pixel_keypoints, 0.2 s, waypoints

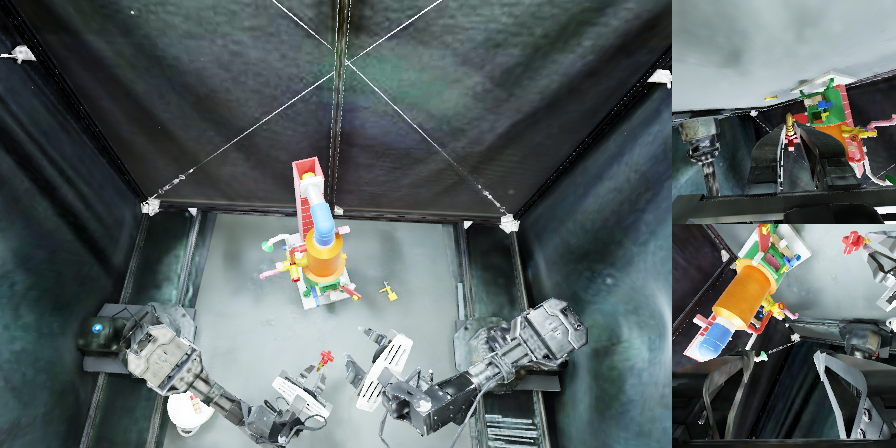R 40 240 833, -43 -26 86, -51 86 0, 52. L -39 366 1066, 37 -45 81, -83 -56 7, 12. Camera 1226, 4 -44 -90

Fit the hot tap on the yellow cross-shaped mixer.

R555759507530685507517729510 L464763494485701486491709487
